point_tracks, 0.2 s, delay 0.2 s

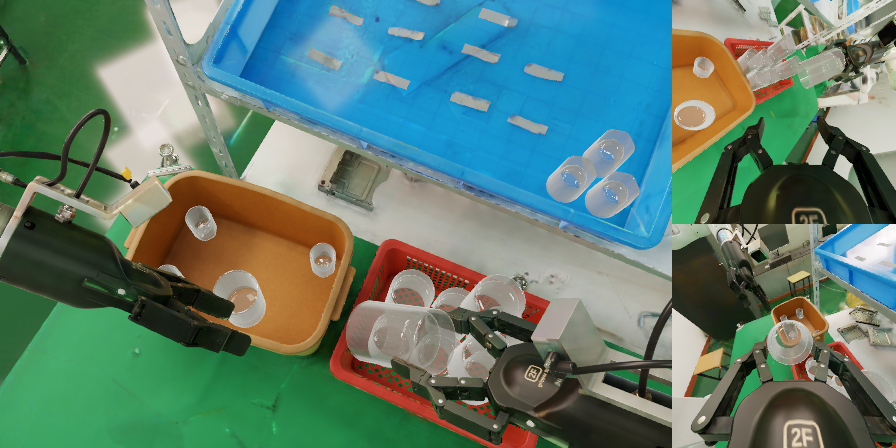R 82 118 573, -78 -25 57, 58 -61 54, 65. L -104 112 608, 81 41 41, 35 21 -91, 90. Camera 886, 0 -38 -92
0: (533.4, 389.5, 0.505)
1: (394.8, 372.2, 0.550)
2: (437.4, 311.5, 0.596)
10: (132.1, 287.5, 0.559)
11: (250.2, 350.0, 0.558)
12: (230.5, 310.6, 0.658)

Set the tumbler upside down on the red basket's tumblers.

0: (526.9, 342.6, 0.524)
1: (415.2, 324.8, 0.604)
2: (438.9, 297.3, 0.624)
10: (151.4, 267.5, 0.580)
11: (257.1, 332.9, 0.616)
12: (217.3, 288.8, 0.700)
